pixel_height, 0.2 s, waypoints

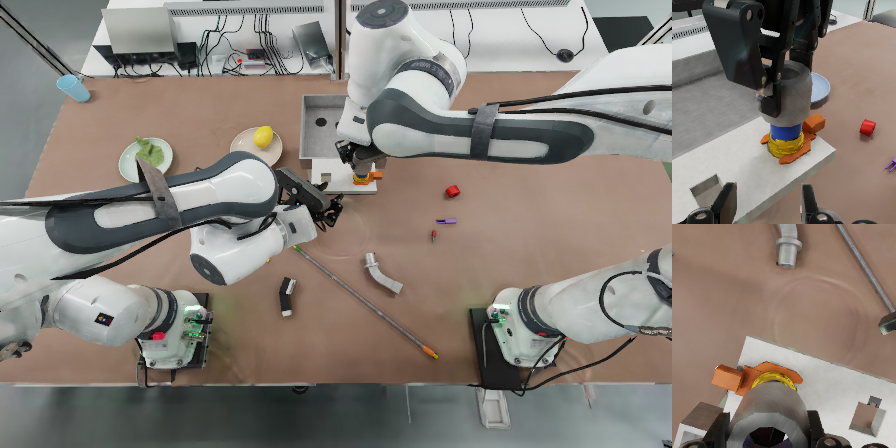R 61 603 394, 0 100 0, -94 0 -35, 50. L -15 618 313, 53 53 66, 78 0 -63, 42. Camera 937, -1 94 35, 100 1 0

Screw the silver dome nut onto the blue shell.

R363162330500500500460 L332193318501500500499
